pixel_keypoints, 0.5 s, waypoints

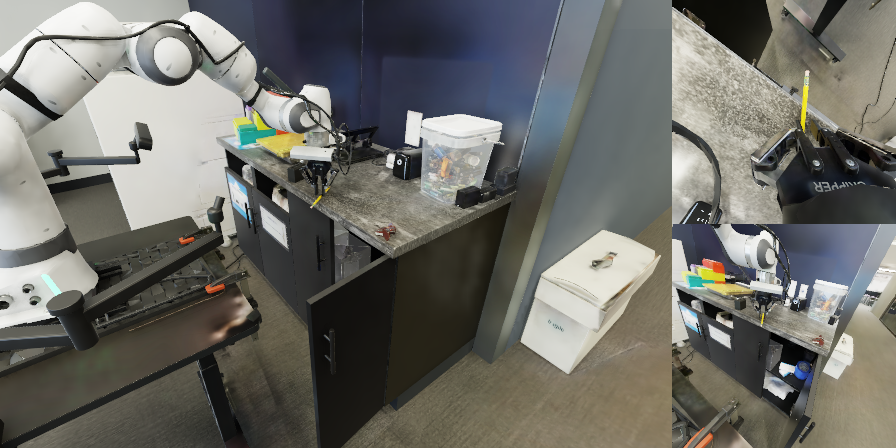R -55 -113 1172, 1 87 48, -96 -13 26, 22. Camera 497, -2 -87 -49

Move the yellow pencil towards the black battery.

R483406505492457504478454506
